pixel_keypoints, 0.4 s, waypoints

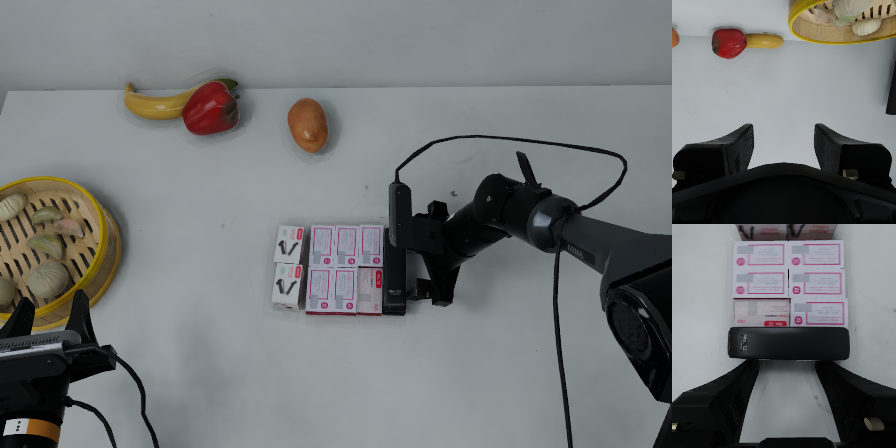R 110 65 864, -38 39 84, 2 -90 44, 70. L -305 90 652, -12 -77 63, -99 14 -2, 52. Camera 830, -3 -43 -90

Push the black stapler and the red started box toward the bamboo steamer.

R591518499549610500549518500 L198783500184631500254617500
